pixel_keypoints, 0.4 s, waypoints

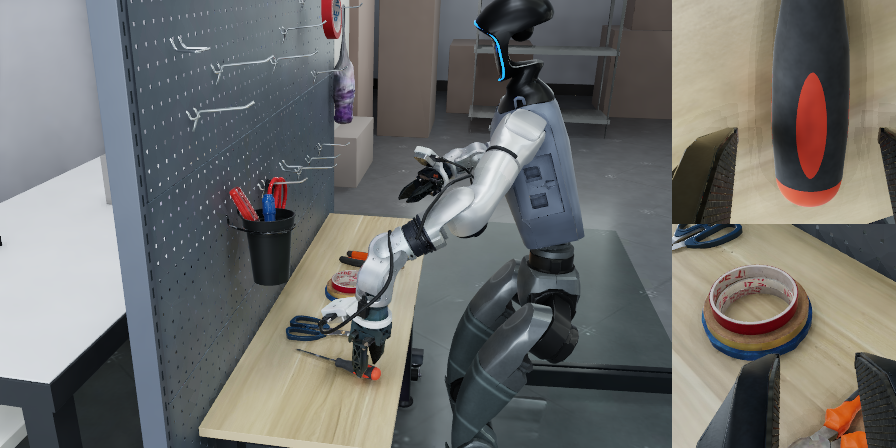R 166 -60 1514, -76 53 -38, -58 -28 77, 24. L 55 247 1129, -6 91 42, 57 -31 76, 44. Camera 664, 0 -93 -36

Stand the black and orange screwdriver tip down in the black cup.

R605423500577466498563458502 L536633506540706505521733506
